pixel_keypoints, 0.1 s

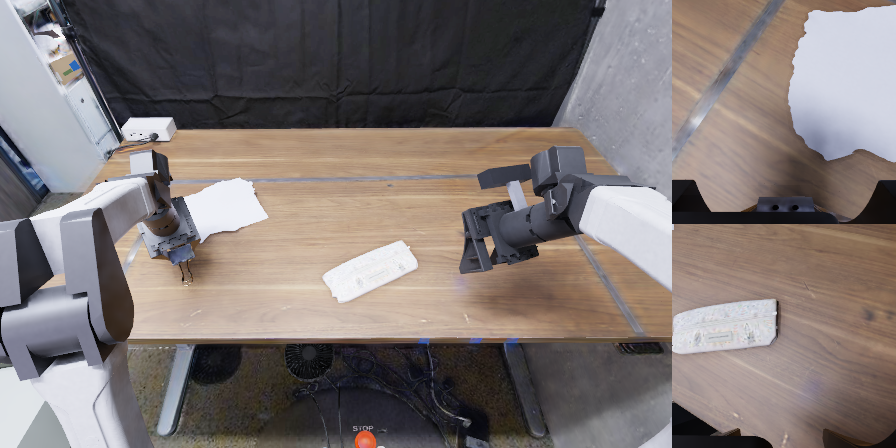R 260 75 640, -37 24 90, 90 -16 42, 72. L -331 61 756, -25 29 93, 86 -37 34, 44. Camera 633, -1 -69 -72

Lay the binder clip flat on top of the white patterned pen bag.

R702545499623570498662554501 L347508467372520471347532482
